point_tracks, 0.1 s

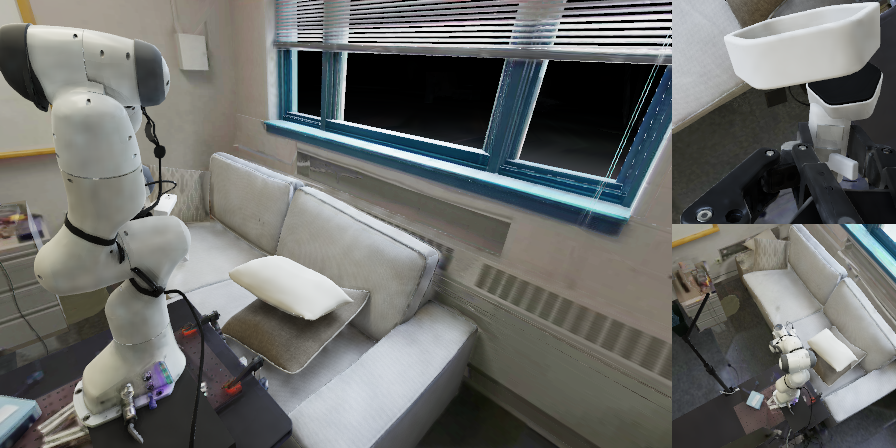R -575 105 1033, 10 87 47, 21 45 -87, 29. Camera 1058, 5 -90 -44
0: (141.1, 223.9, 0.976)
1: (157.8, 252.7, 1.055)
2: (153.6, 261.0, 1.012)

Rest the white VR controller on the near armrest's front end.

0: (146.0, 221.9, 0.991)
1: (162.2, 253.0, 1.055)
2: (160.2, 256.2, 1.037)
